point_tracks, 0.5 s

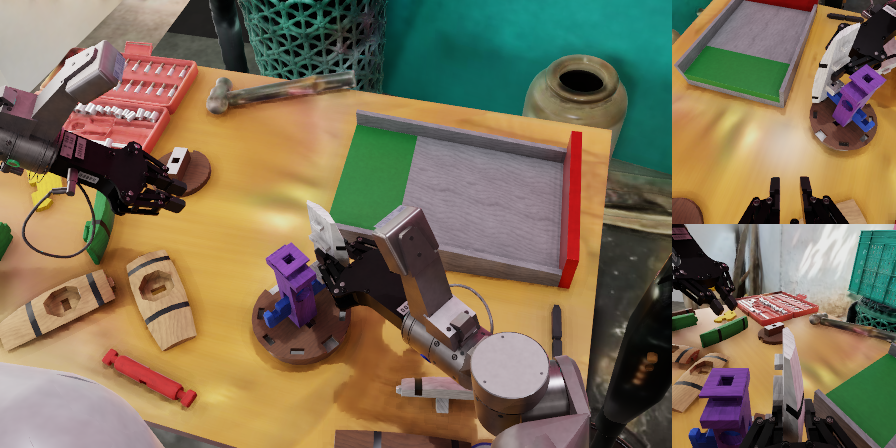R -4 31 771, -64 -44 63, 75 -55 37, 19. L -186 -33 781, 79 33 52, 9 78 -62, 18. Camera 725, -8 -62 -78
0: (406.5, 305.4, 0.695)
1: (319.6, 260.8, 0.764)
2: (345.3, 241.4, 0.778)
10: (71.9, 156.5, 0.719)
11: (173.9, 208.5, 0.769)
12: (175.9, 183.6, 0.793)

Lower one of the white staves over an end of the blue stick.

0: (405.9, 309.9, 0.701)
1: (326.0, 260.8, 0.773)
2: (339.0, 250.8, 0.781)
10: (71.7, 156.6, 0.719)
11: (173.8, 208.4, 0.770)
12: (175.8, 183.9, 0.793)
